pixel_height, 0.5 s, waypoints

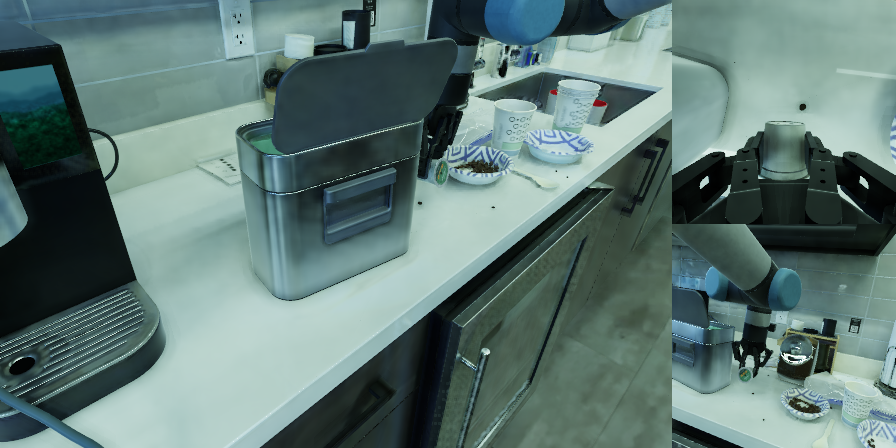R 158 312 676, -6 100 -4, 64 8 76, 33. Camera 405, 0 54 84, 100 0 0

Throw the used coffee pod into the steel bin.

R430073247502512497467
